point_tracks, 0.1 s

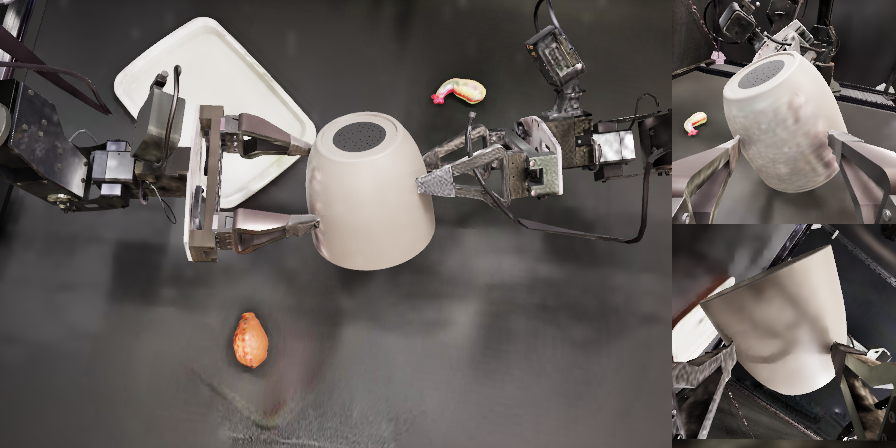R 84 -49 615, -99 9 9, -5 32 -95, 72. L -28 -37 616, 99 3 10, 1 89 -45, 72. Camera 703, 1 -30 -96
0: (556.5, 158.0, 0.604)
1: (422.5, 160.1, 0.658)
2: (429.9, 184.1, 0.571)
10: (176.9, 179.2, 0.605)
11: (306.4, 228.0, 0.596)
12: (307.0, 143.3, 0.637)

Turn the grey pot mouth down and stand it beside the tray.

0: (543.0, 153.5, 0.604)
1: (409.3, 146.8, 0.654)
2: (416.3, 189.9, 0.575)
10: (173.0, 169.6, 0.603)
11: (302.4, 221.7, 0.604)
12: (304.0, 130.2, 0.629)
